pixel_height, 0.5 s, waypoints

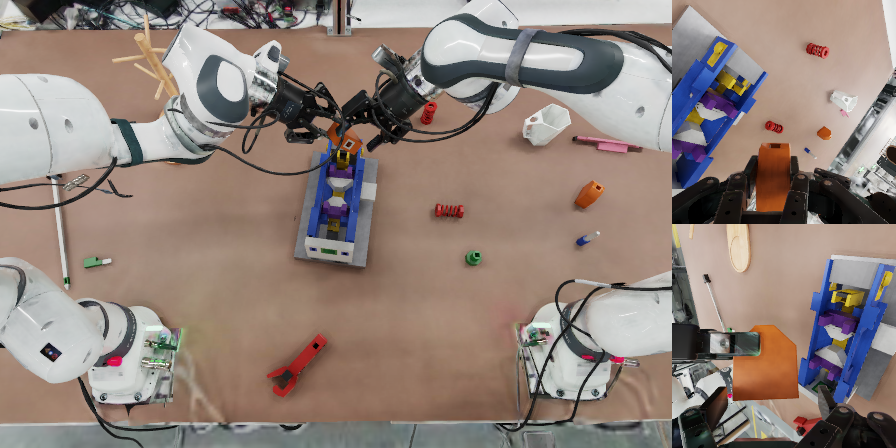R 34 724 446, -65 72 -25, 74 68 2, 84. L -5 730 482, 72 70 1, 59 -62 51, 32. Camera 1039, 0 94 34, 100 0 0

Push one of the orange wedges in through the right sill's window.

R347142311499499504494 L335129309500500500468
